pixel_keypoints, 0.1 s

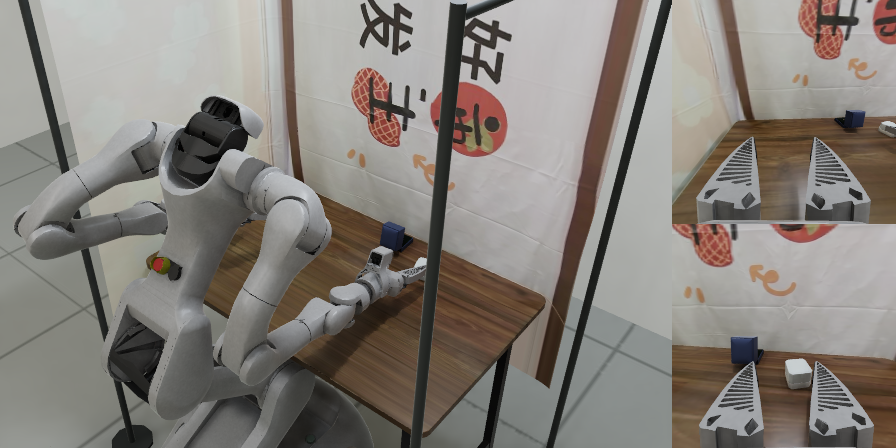R 198 103 1943, 55 -27 79, 83 30 -47, 100. L -199 -49 2045, 63 -8 77, 73 39 -56, 99. Camera 1244, 0 -83 -56

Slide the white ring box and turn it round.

R561590486560559489602582488 L401479500446488499417462501
